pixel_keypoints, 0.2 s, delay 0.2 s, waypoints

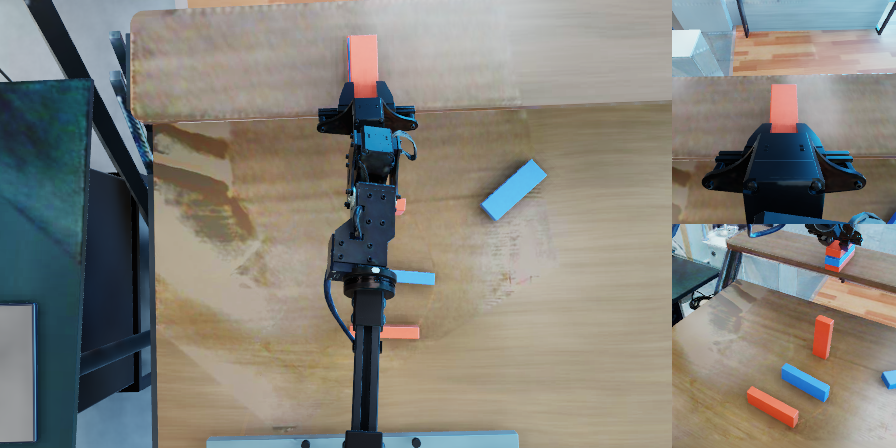R 31 -135 671, -1 -72 69, 100 -3 -2, 29. Camera 845, -4 -5 -100

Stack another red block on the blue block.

R534422502511314504547311503
